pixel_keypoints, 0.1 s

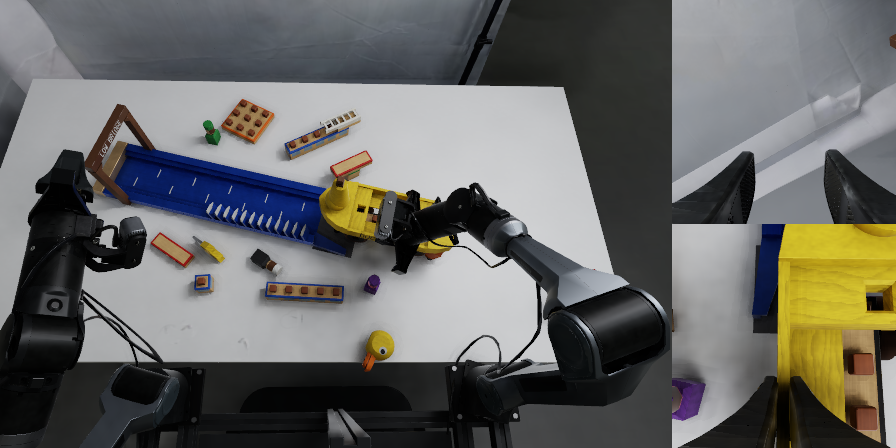R 94 27 812, -52 21 83, 23 -90 37, 6. L -334 -66 516, -18 -85 50, -47 52 71, 38. Camera 851, 2 -38 -92

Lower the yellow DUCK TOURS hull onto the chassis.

R588506511546531511548518508 L224547500239440497239403503
